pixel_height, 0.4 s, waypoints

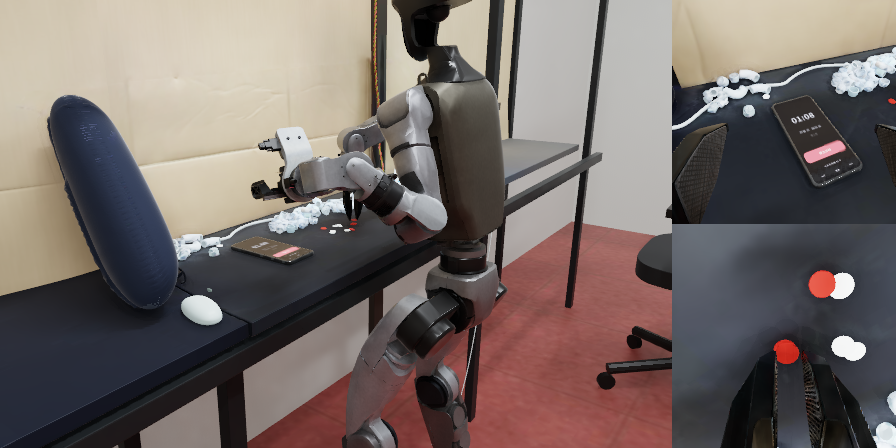R 39 379 1325, 1 100 0, -95 1 -31, 12. L -102 234 1010, -46 29 84, 87 -2 49, 82. Camera 404, 0 29 96, 100 1 0

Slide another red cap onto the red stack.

R354216021500492500494 L278185170
